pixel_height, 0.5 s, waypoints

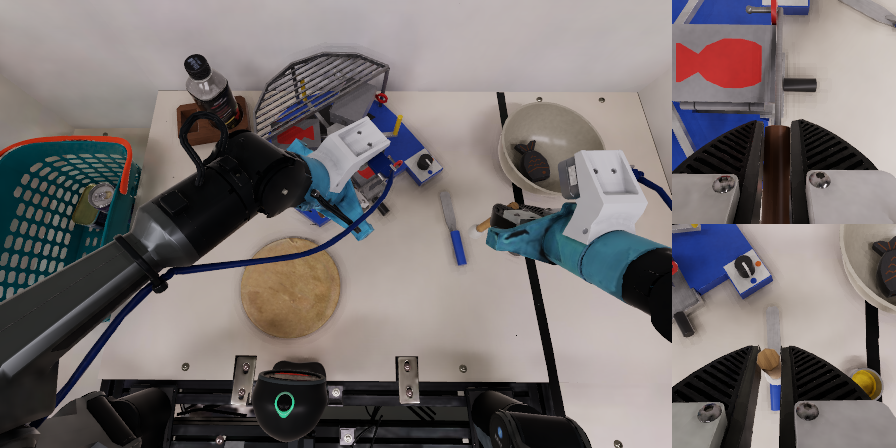R 248 422 149, -10 80 59, 99 8 7, 12. L 26 467 197, 40 87 30, 59 0 -81, 15. Camera 588, 0 95 30, 100 0 0

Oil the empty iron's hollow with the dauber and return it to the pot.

R559241161504533493488 L358200108500500501485
